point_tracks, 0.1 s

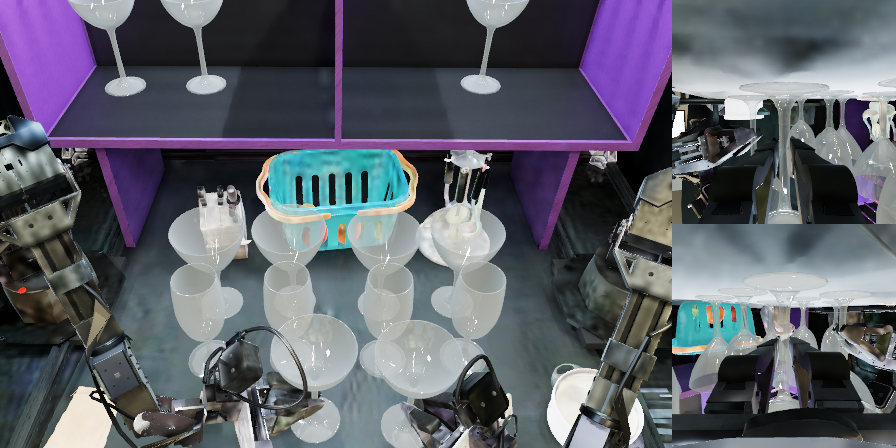R 100 238 757, -66 -27 70, -73 45 -51, 8. L -30 236 771, 92 2 39, -29 -64 71, 5. Camera 745, 1 -75 -66
0: (488.3, 454.1, 0.672)
1: (418.6, 397.5, 0.764)
2: (404.4, 410.6, 0.750)
10: (225.3, 409.0, 0.724)
11: (311.7, 391.8, 0.780)
12: (316.5, 407.5, 0.762)

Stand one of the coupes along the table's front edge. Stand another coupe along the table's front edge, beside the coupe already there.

0: (489.7, 455.7, 0.679)
1: (430.4, 389.4, 0.780)
2: (396.9, 420.2, 0.747)
10: (222.6, 413.4, 0.724)
11: (306.0, 384.0, 0.793)
12: (317.8, 425.1, 0.748)
